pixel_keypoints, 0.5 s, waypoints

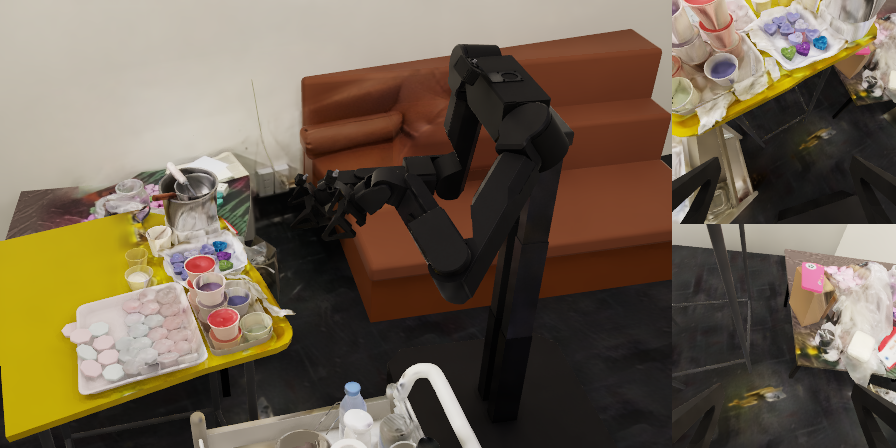R -125 -29 2298, -83 49 27, -15 -66 74, 99. L -16 -1 1853, -73 52 44, 10 -56 82, 99. Base. Camera 1216, 0 -83 -56

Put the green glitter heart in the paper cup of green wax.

R491455500460505500455466500 L531459500496480498491520502 B524499489
